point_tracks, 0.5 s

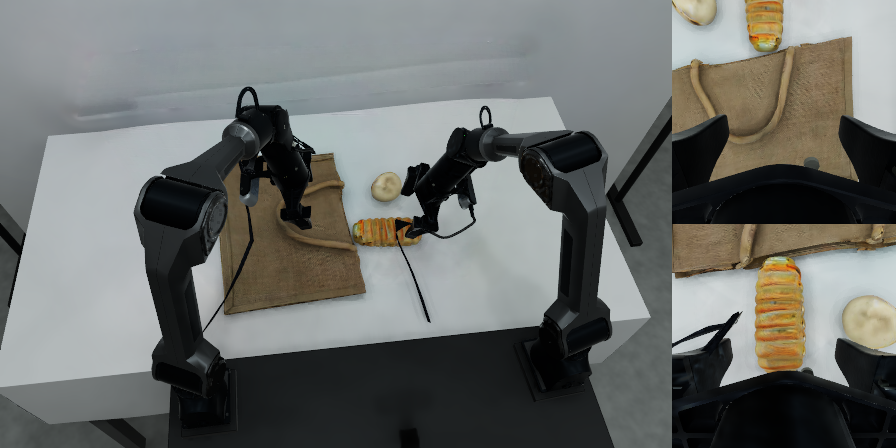R 156 -25 1197, -39 50 77, -2 -84 54, 100. L -59 -45 1083, 24 51 82, 1 85 -53, 100. Camera 1070, 0 -55 -83
0: (440.5, 180.1, 1.105)
1: (412.8, 236.5, 1.165)
2: (407.5, 189.3, 1.230)
10: (284.8, 162.6, 0.984)
11: (304.3, 227.2, 1.051)
12: (305.2, 175.2, 1.115)

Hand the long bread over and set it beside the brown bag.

0: (439.6, 181.9, 1.106)
1: (411.9, 238.9, 1.163)
2: (406.5, 192.2, 1.230)
10: (285.7, 163.0, 0.983)
11: (305.2, 228.0, 1.049)
12: (306.1, 176.3, 1.114)
